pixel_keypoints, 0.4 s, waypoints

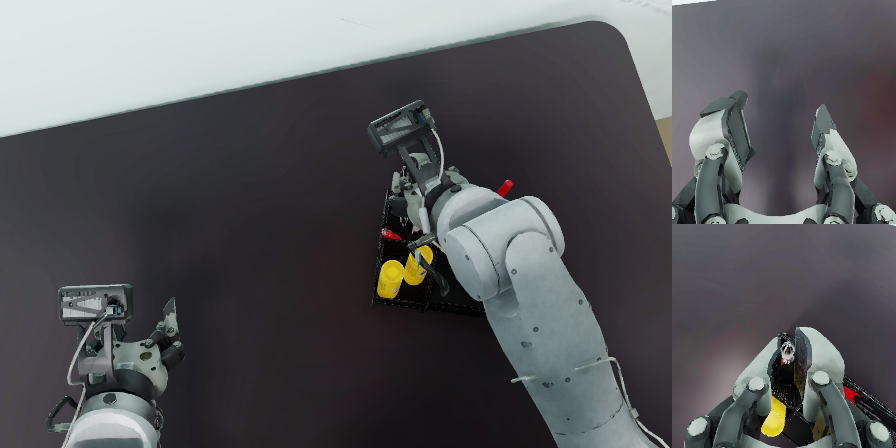R 86 -59 1053, -34 -34 88, 88 -45 17, 10. L -217 99 957, -2 -61 79, 100 -6 -1, 49. Camera 1164, 0 -28 -96

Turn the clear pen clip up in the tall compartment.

R650474469584422462597414463 L299742500348619498293625502
